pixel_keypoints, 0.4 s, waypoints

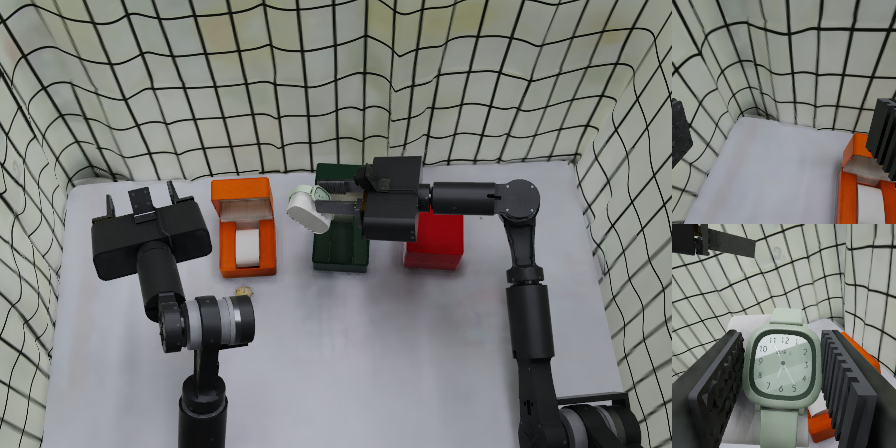R -14 -42 1068, -98 -2 19, 15 -73 66, 34. L -279 -36 1017, -33 -54 77, 94 -24 23, 80. Camera 1232, 0 -44 -90

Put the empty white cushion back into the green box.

R569461500490466511491452489 L415589539453509530389482526
